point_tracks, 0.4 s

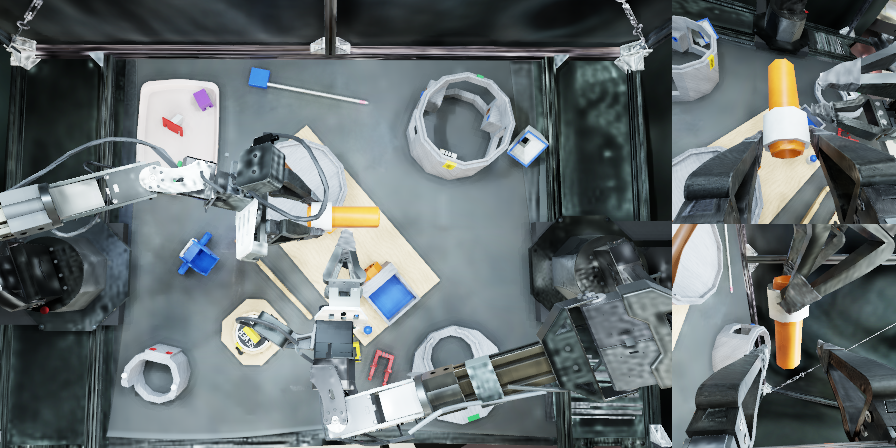R 13 28 601, 0 -92 39, 2 -39 -92, 43. L -28 -10 616, 86 19 47, 1 92 -40, 37. Camera 846, 2 -10 -99
0: (346.4, 334.7, 0.554)
1: (344.9, 252.3, 0.630)
2: (346.6, 236.3, 0.572)
10: (232.3, 197.7, 0.559)
11: (315.8, 235.9, 0.605)
12: (316.1, 198.3, 0.627)

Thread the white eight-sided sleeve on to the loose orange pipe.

0: (346.3, 338.1, 0.553)
1: (344.1, 255.4, 0.630)
2: (345.6, 239.3, 0.571)
10: (232.2, 197.5, 0.559)
11: (315.9, 223.2, 0.612)
12: (316.0, 210.1, 0.620)
